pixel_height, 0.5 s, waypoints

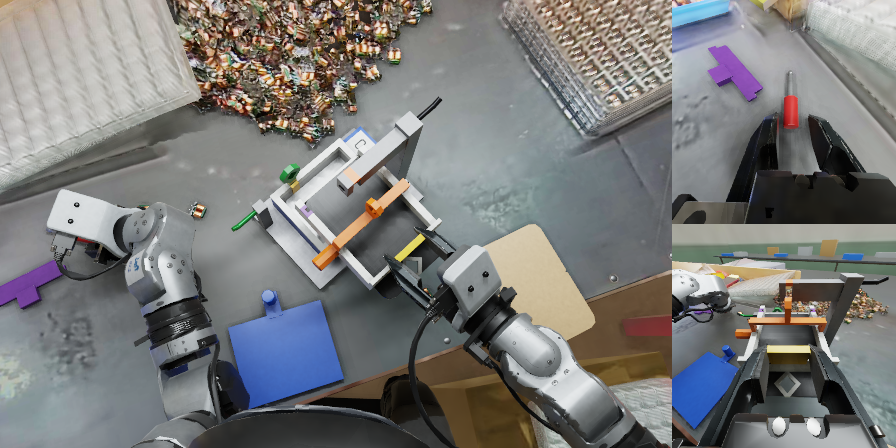R 79 586 146, -66 25 71, 73 0 68, 40. L -319 700 191, -74 65 16, 22 0 98, 31. Camera 718, 0 96 28, 100 0 0

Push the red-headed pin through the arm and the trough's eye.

R407248132500500500460 L093236011500499501501
